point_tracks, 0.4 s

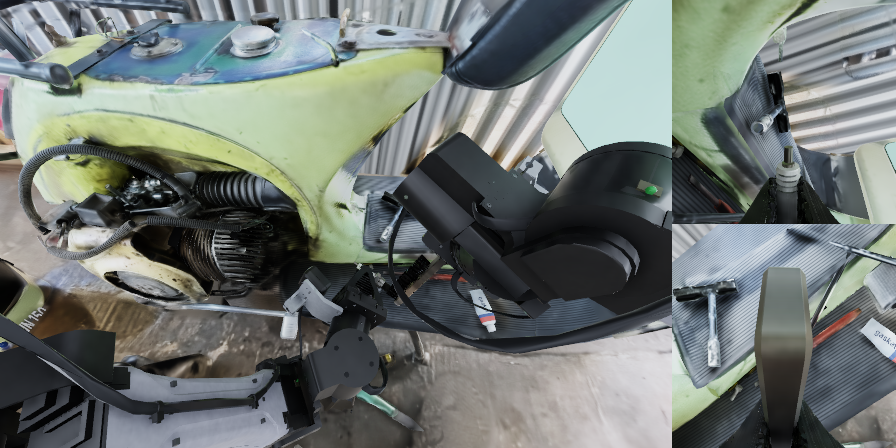R 176 27 382, 24 0 97, 74 64 -19, 11. L 49 85 465, 28 -67 69, 37 -59 -72, 11. Camera 553, 0 -61 -79
0: (485.8, 251.3, 0.266)
1: (451.8, 235.8, 0.385)
2: (470.0, 250.2, 0.379)
10: (346.6, 341.5, 0.382)
11: (368.7, 269.6, 0.454)
12: (360.6, 277.9, 0.476)

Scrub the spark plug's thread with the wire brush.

0: (485.2, 251.9, 0.265)
1: (453.3, 239.4, 0.383)
2: (465.1, 248.7, 0.380)
10: (370.7, 320.3, 0.356)
11: (390.0, 245.3, 0.422)
12: (384.2, 251.2, 0.438)
